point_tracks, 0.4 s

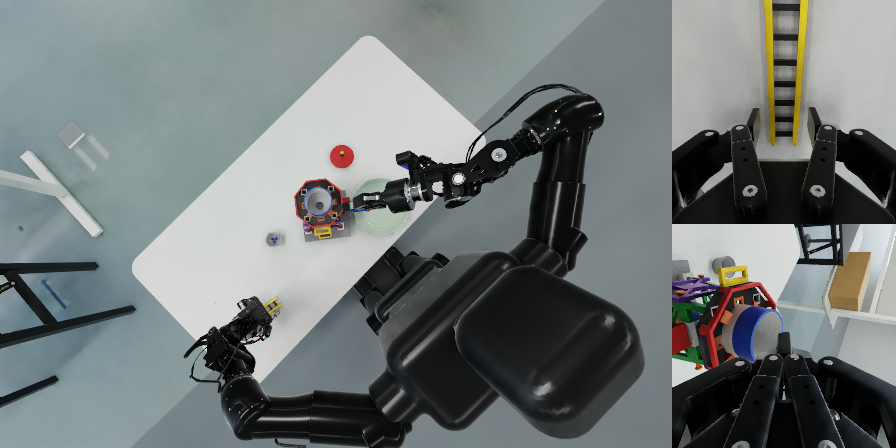R 28 -43 845, -86 15 49, -50 -3 -87, 0. L -238 289 1118, 15 -1 99, -59 -80 8, 47. Camera 1173, -1 -10 -99
0: (392.8, 197.3, 0.787)
1: (349.1, 206.9, 0.854)
2: (345.3, 206.3, 0.837)
10: (248.6, 323.2, 1.000)
11: (257.6, 303.9, 1.121)
12: (269.2, 320.8, 1.115)

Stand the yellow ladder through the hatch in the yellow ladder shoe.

10: (249.6, 322.2, 1.007)
11: (258.4, 303.0, 1.128)
12: (270.2, 320.0, 1.122)
